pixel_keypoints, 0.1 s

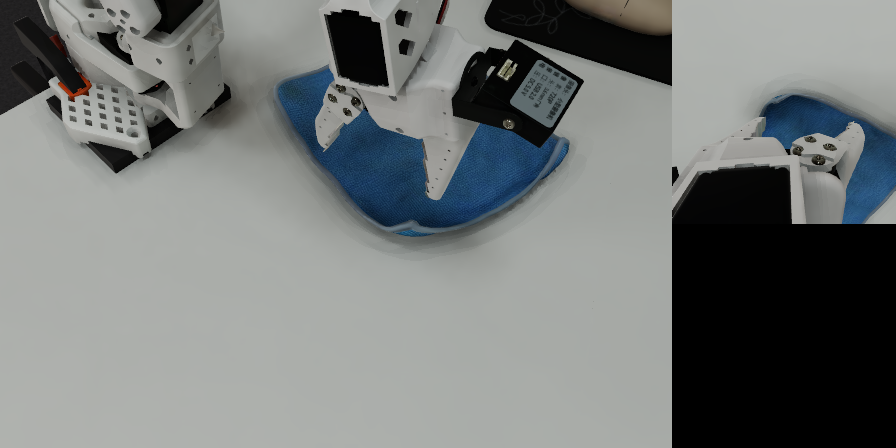R 40 -29 374, 18 62 76, -81 -34 47, 65. Camera 352, 3 -54 -84

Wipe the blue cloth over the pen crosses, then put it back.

R613146499665450527558389494
